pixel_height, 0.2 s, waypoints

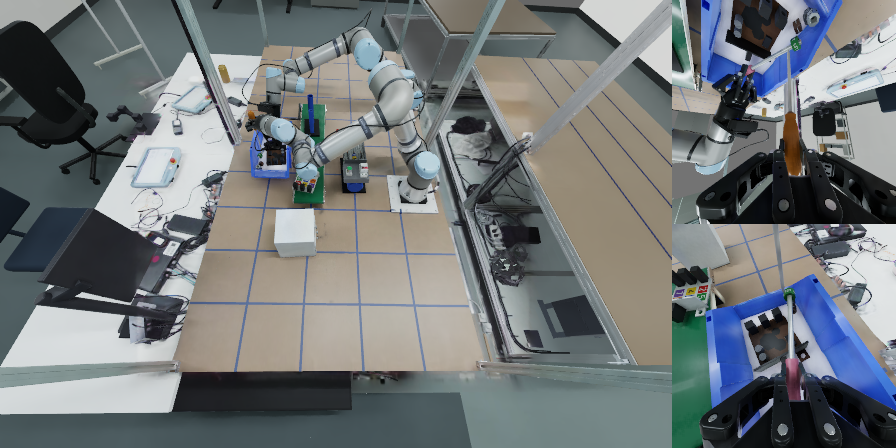R -314 920 1074, -11 87 -48, -94 7 34, 20. L -346 711 927, -59 40 70, -76 0 -65, 24. Camera 1032, 4 87 49, 100 -5 0

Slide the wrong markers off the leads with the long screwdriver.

R273134124500500500480 L252114351499500500476
